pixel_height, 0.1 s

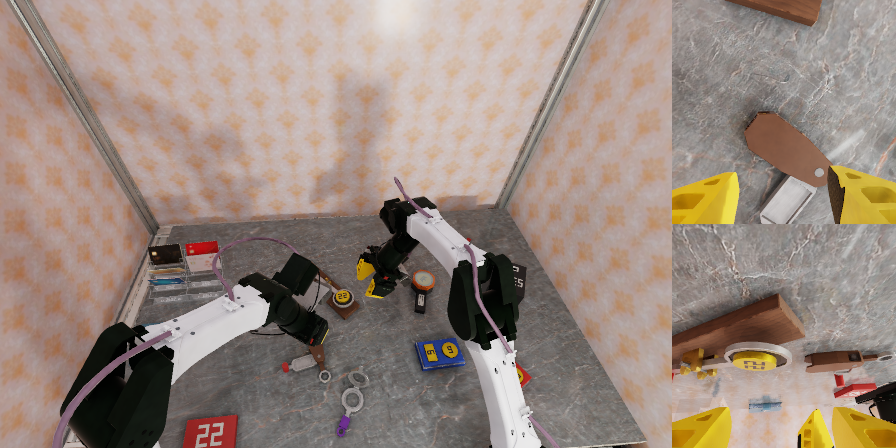R 68 705 469, -55 79 -25, 30 -9 -95, 50. L -69 718 357, 26 94 20, 84 -13 -52, 44. Camera 800, -1 72 69, 100 1 0

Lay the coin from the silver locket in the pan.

R357285082497506505499 L309329082500500500499
